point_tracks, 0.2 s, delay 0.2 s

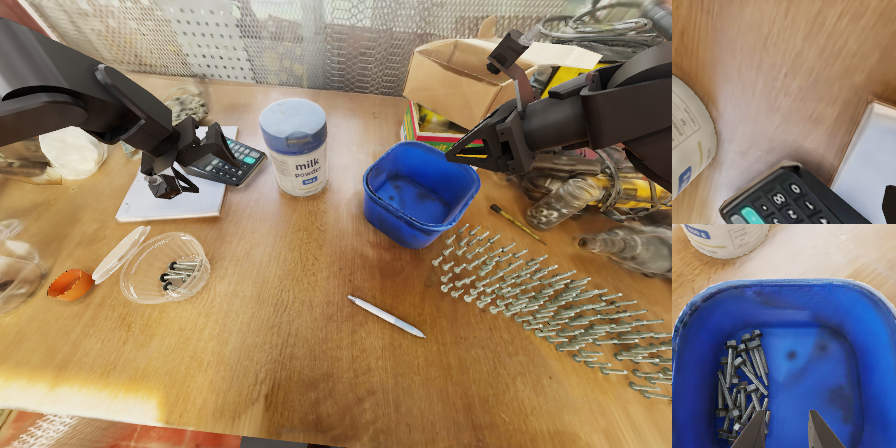R 189 -113 328, -50 1 86, 67 -63 40, 20. L -236 -94 406, 31 35 88, -88 45 14, 98. Base. Camera 410, 1 -52 -85
0: (569.5, 116.9, 0.224)
1: (451.3, 158.0, 0.320)
2: (462.5, 145.4, 0.336)
10: (144.4, 128.8, 0.300)
11: (189.6, 189.7, 0.414)
12: (239.0, 160.5, 0.398)
base: (0.000, 0.000, 0.000)

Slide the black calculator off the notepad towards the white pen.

0: (569.3, 116.7, 0.224)
1: (451.1, 157.8, 0.320)
2: (462.3, 145.3, 0.336)
10: (139.9, 111.8, 0.317)
11: (180.6, 172.4, 0.433)
12: (230.6, 147.7, 0.419)
